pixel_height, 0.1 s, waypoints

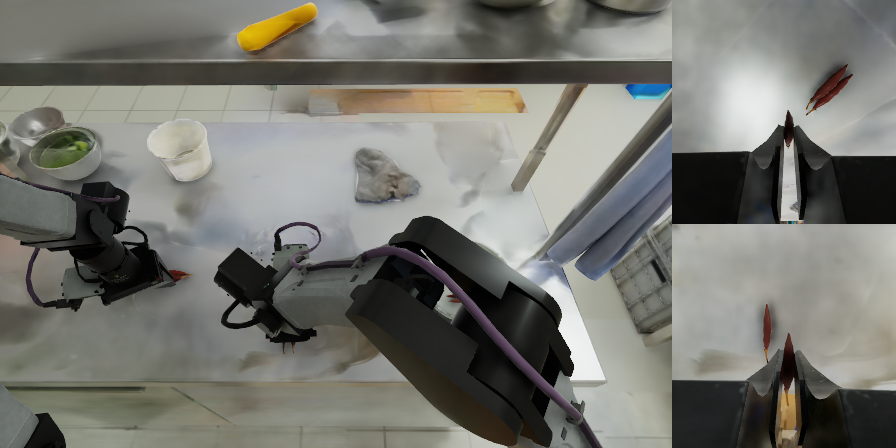R -82 655 234, -4 92 39, 100 2 5, 9. L -332 646 325, -1 100 9, -42 -9 90, 8. Camera 700, -1 82 58, 100 1 0

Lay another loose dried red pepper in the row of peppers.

R295324035507505498498 L166282054499500500498
